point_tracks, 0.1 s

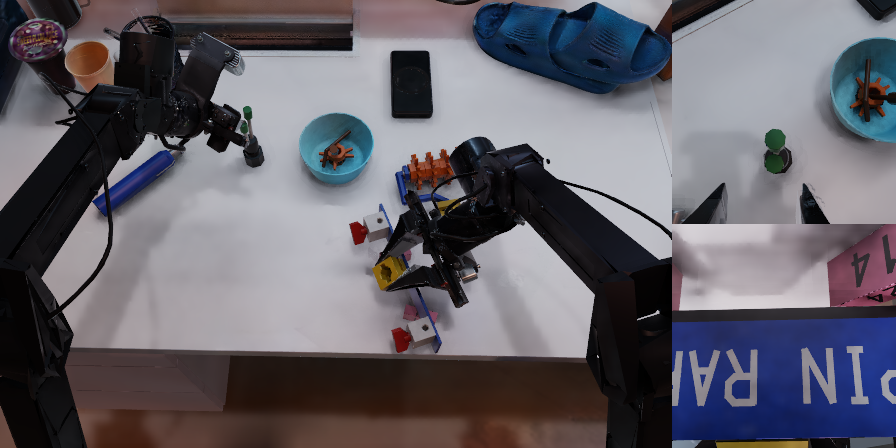R 72 68 820, -73 51 45, 32 84 -44, 34. L -158 -155 868, 39 -14 91, 83 49 -28, 34. Camera 843, -3 -46 -89
0: (461.9, 229.1, 0.766)
1: (382.1, 257.1, 0.831)
2: (396.4, 291.9, 0.808)
10: (173.1, 114.4, 0.759)
11: (241.0, 124.8, 0.861)
12: (211.7, 108.2, 0.876)

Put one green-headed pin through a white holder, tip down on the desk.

0: (461.8, 229.5, 0.766)
1: (383.4, 260.7, 0.829)
2: (394.7, 288.6, 0.810)
10: (174.0, 113.5, 0.759)
11: (242.6, 124.0, 0.860)
12: (213.9, 107.5, 0.876)
